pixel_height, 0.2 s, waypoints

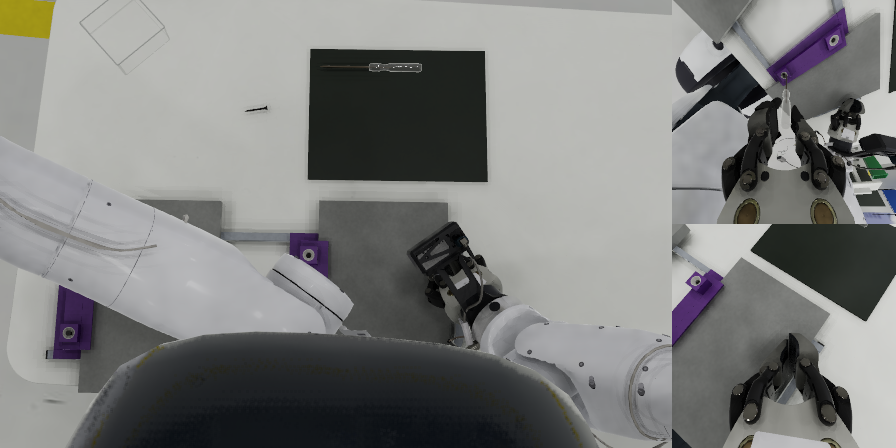R 132 1019 140, -42 66 62, 82 -1 57, 0. L -39 892 31, 1 100 0, 58 0 81, 12. Camera 1062, 0 98 18, 100 0 0

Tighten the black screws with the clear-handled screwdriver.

R433259040499500500500 L303334168500500500493
